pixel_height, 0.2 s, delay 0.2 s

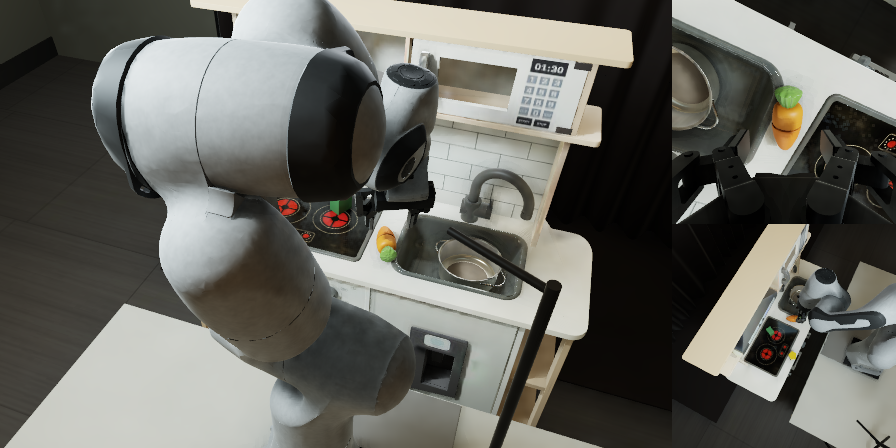R 98 680 788, -1 98 21, -100 0 -8, 64. Camera 822, 0 66 75, 100 0 0

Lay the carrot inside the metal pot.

R388236097500505500501
